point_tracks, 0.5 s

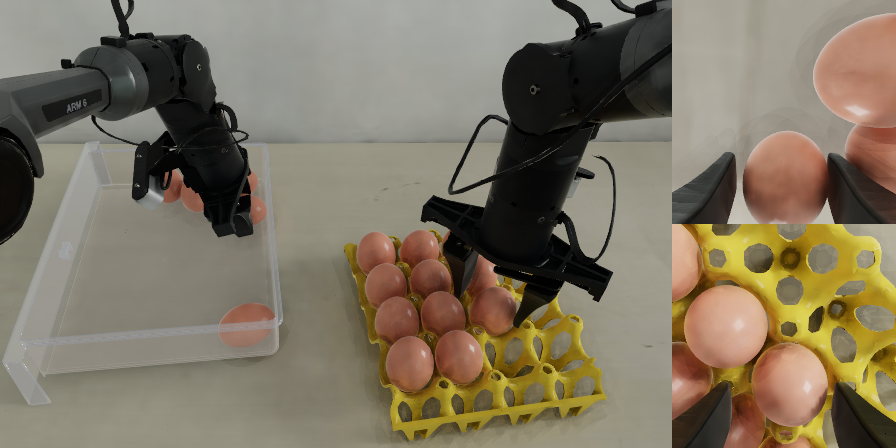R 150 69 513, -2 75 66, 81 41 -43, 53. L -119 -16 673, 18 58 79, -15 -78 61, 47. Camera 457, 1 -75 -66
0: (525.2, 198.3, 0.433)
1: (458.3, 279.0, 0.529)
2: (529.6, 314.3, 0.498)
10: (204.9, 143.7, 0.578)
11: (239.8, 191.0, 0.693)
12: (241.8, 232.1, 0.652)

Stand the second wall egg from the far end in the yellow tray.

0: (526.9, 201.5, 0.435)
1: (462.6, 282.9, 0.530)
2: (533.4, 316.9, 0.498)
10: (206.9, 144.4, 0.580)
11: (240.9, 193.3, 0.693)
12: (242.7, 228.1, 0.659)
